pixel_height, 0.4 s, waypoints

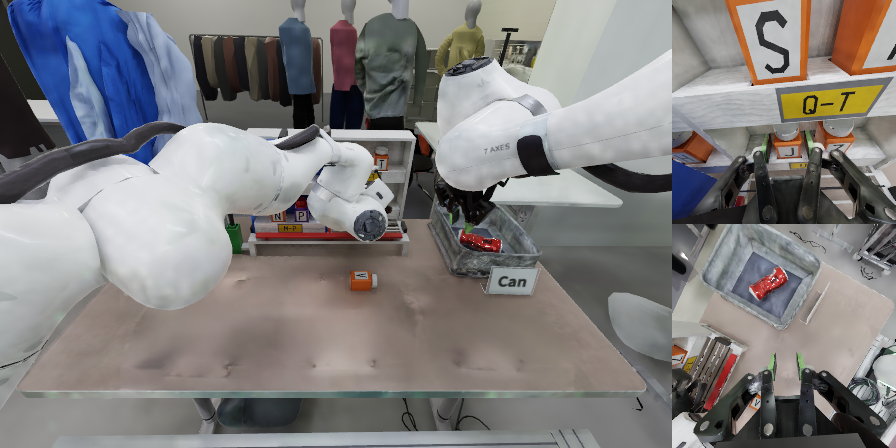R 297 361 558, 29 94 18, 53 0 -85, 37. L 70 442 810, -3 34 94, 100 0 3, 56. Camera 561, 1 55 83, 100 -2 0

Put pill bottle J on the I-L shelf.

R461223201500500500499 L355199119500500500446
